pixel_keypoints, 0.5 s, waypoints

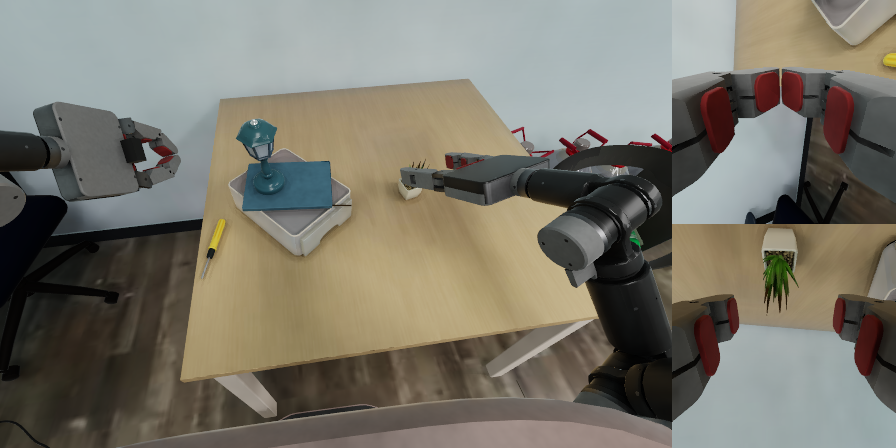R 220 -135 765, -32 -25 91, -92 30 -24, 106. L -371 -153 729, 16 -19 97, 18 97 16, 6. Base. Head -7 52. Camera 672, 0 -62 -79

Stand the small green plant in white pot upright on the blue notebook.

R618465596609443583565464585 L298398500340406499337393501 B500500500
